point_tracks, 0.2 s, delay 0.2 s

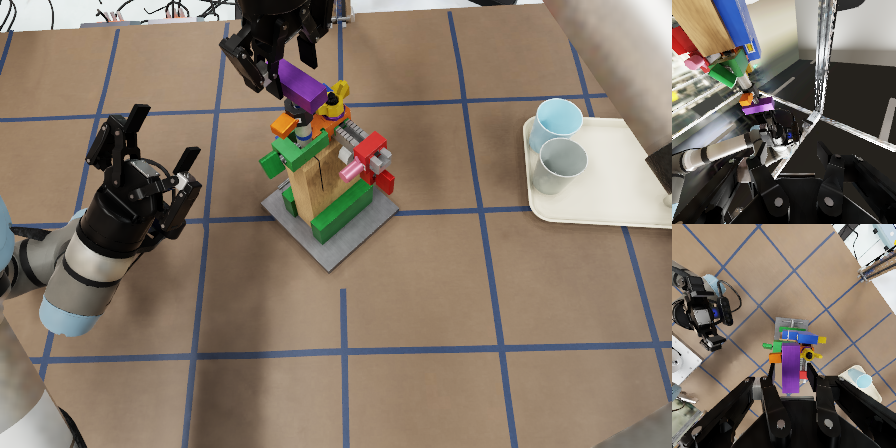R -50 -167 561, 5 43 90, 66 -69 29, 51. L -192 -111 575, 56 -75 -35, -76 -63 13, 76. Camera 809, -4 -41 -91
0: (274.2, -17.6, 0.453)
1: (269.3, 94.4, 0.551)
2: (313.1, 55.7, 0.571)
10: (125.3, 206.8, 0.617)
11: (138.4, 101.9, 0.581)
12: (198.7, 152.7, 0.568)

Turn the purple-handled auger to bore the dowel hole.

0: (270.6, -33.3, 0.439)
1: (278.1, 89.6, 0.533)
2: (300.0, 40.7, 0.561)
10: (125.2, 206.7, 0.617)
11: (138.3, 101.9, 0.581)
12: (198.6, 152.6, 0.568)
